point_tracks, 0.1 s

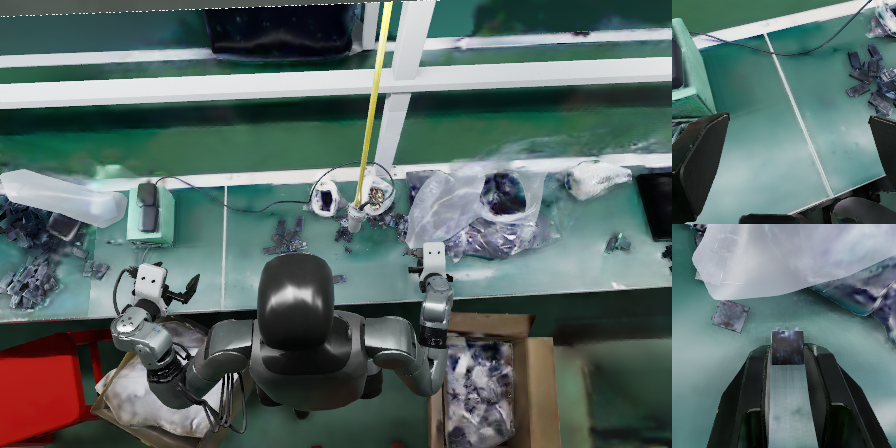R 224 94 1170, -2 -38 92, 100 0 2, 17. L -336 102 985, 27 -57 78, 95 29 -11, 82. Camera 1170, 1 -30 -96
0: (434.9, 285.0, 1.060)
1: (417.4, 261.1, 1.170)
2: (431.9, 261.0, 1.171)
10: (144.8, 312.8, 0.892)
11: (200.0, 279.6, 0.979)
12: (156.3, 264.9, 0.991)

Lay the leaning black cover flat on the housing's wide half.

0: (435.9, 284.9, 1.044)
1: (414.2, 261.6, 1.152)
2: (426.0, 259.4, 1.154)
